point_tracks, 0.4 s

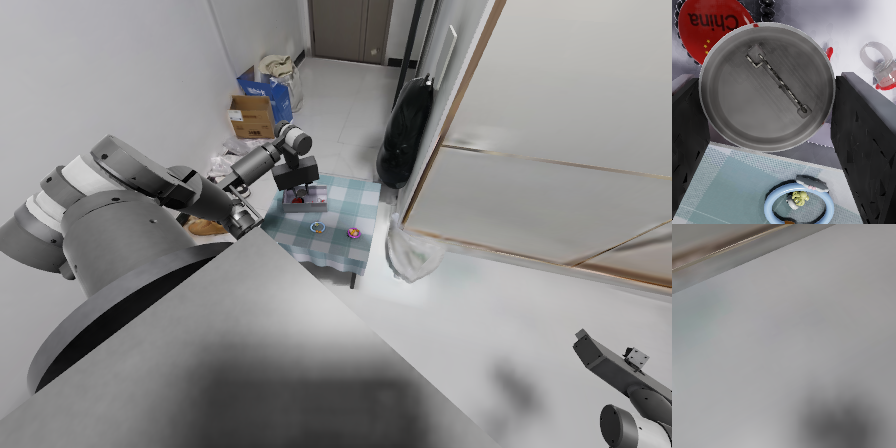R 672 314 575, 52 -8 85, 72 57 -39, 86. L -139 -125 925, 4 48 88, 94 -31 13, 42. Base. Head 42 56. Camera 792, 0 -56 -83
0: (630.4, 380.7, 0.473)
1: (579.2, 333.0, 0.595)
2: (629.1, 366.0, 0.554)
10: (296.0, 173.1, 0.820)
11: (309.0, 190.9, 0.929)
12: (294.3, 195.4, 0.921)
base: (0.000, 0.000, 0.000)
head: (0.734, 0.976)

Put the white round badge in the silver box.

0: (630.3, 380.6, 0.473)
1: (579.2, 333.0, 0.595)
2: (629.0, 366.0, 0.554)
10: (290.3, 180.3, 0.866)
11: (302.9, 196.3, 0.975)
12: (290.1, 199.2, 0.971)
head: (0.732, 0.976)
